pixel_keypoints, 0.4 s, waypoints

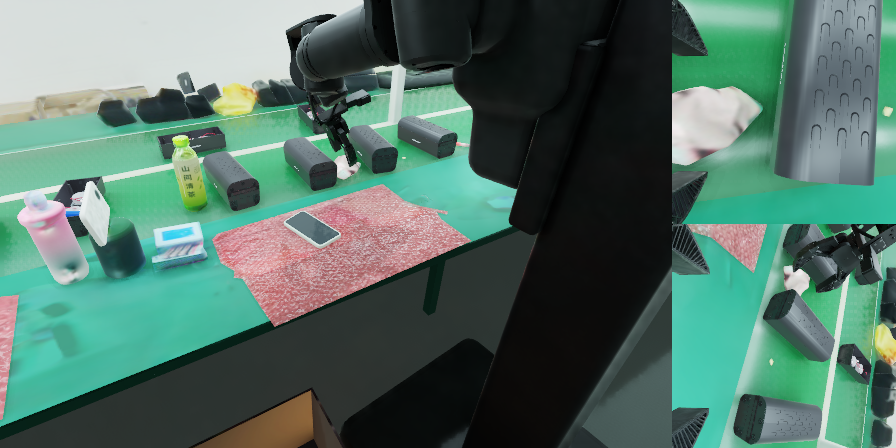R 426 -282 1053, -64 19 75, 65 -40 65, 108. L 33 -207 1235, 27 64 72, 45 58 -68, 98. Camera 552, 0 -83 -55

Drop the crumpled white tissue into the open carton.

L501372511519427513503403507
